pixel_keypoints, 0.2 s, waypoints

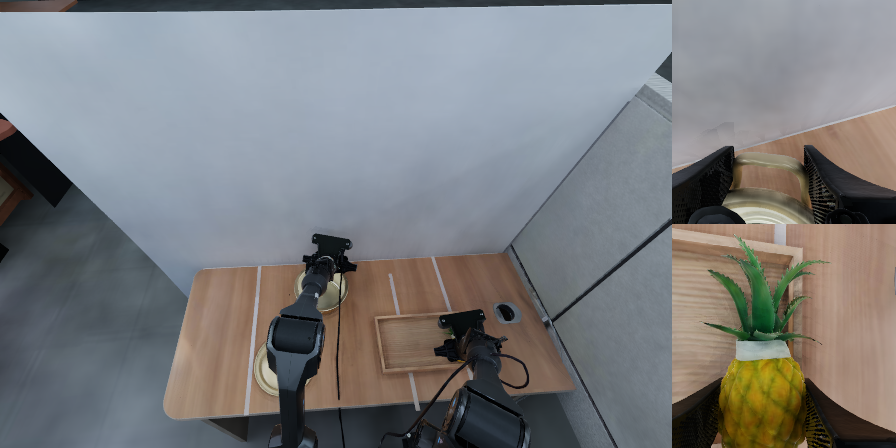R 349 344 880, 18 38 91, 98 -18 -12, 53. L -8 115 1030, 15 -2 99, 98 16 -15, 52. Camera 936, -1 -65 -76

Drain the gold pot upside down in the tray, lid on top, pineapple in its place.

R634683499615687498634684500 L491561500505555501490551499
